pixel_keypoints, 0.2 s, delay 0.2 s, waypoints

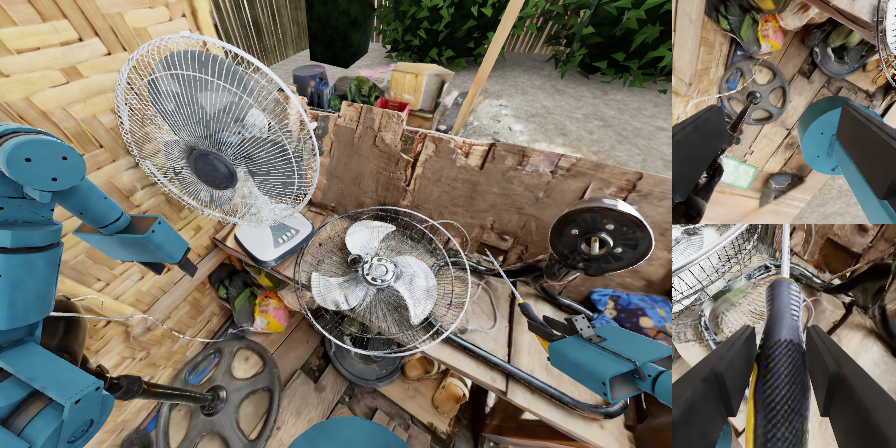R 449 221 498, -14 -6 99, 97 -23 12, 31. L -352 98 499, 9 63 77, 99 3 -13, 72. Camera 727, -7 -65 -76

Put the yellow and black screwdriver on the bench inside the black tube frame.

R788712499704660501720652498 L298519500359569500322565500
